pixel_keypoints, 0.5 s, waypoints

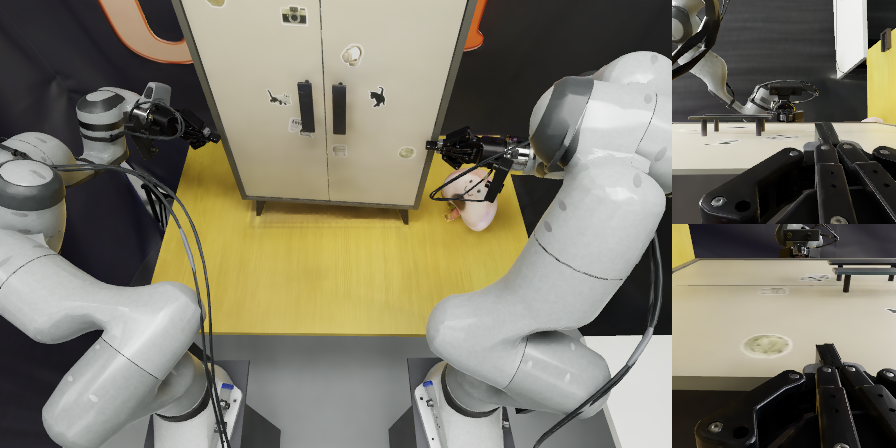R 231 -192 980, -98 -15 15, -5 -54 -84, 0. L -303 -215 1004, 92 34 -21, -1 53 85, 0. Camera 1139, -1 -53 -85

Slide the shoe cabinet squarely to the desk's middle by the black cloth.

R645380513595373512597368518 L349337511392357518390348519
